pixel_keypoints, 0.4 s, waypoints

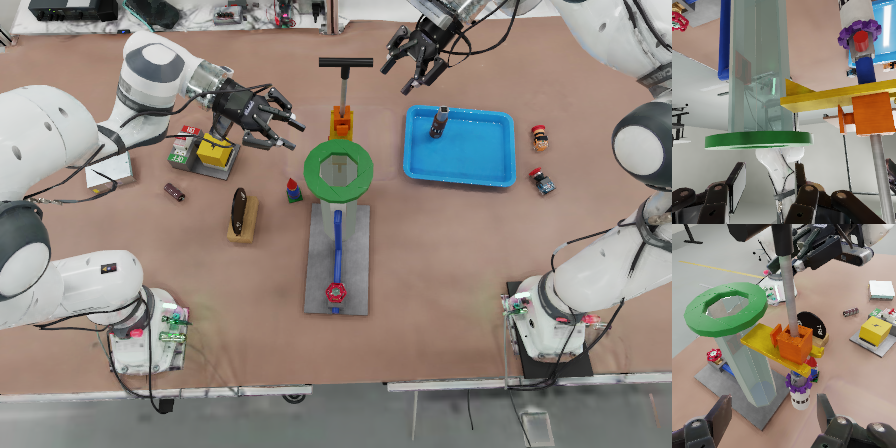R 129 -317 915, -62 67 41, -55 -74 38, 70. L -85 -187 869, 87 46 20, 40 -87 29, 41. Camera 1120, -2 -37 -93

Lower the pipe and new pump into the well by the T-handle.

R608197408573289424552243430 L416330464471369476458400475
